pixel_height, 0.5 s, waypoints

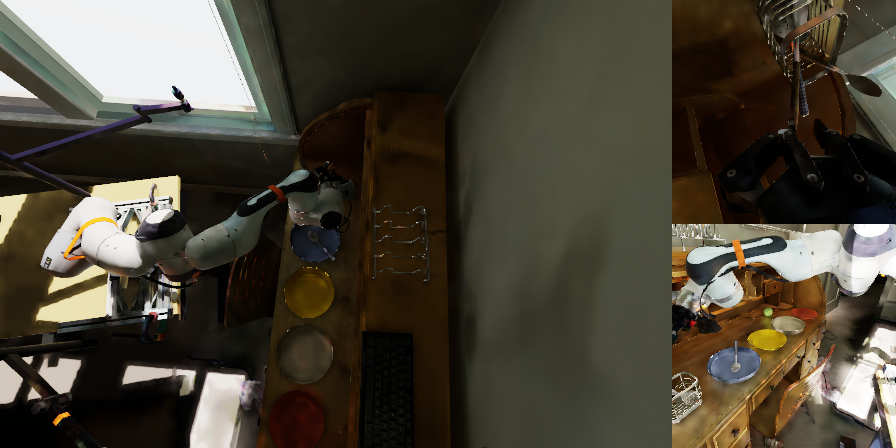R -30 1099 542, -3 61 79, -86 -42 30, 27. Camera 1270, 0 96 28, 100 0 0

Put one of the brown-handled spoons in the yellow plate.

R332167145497504500499
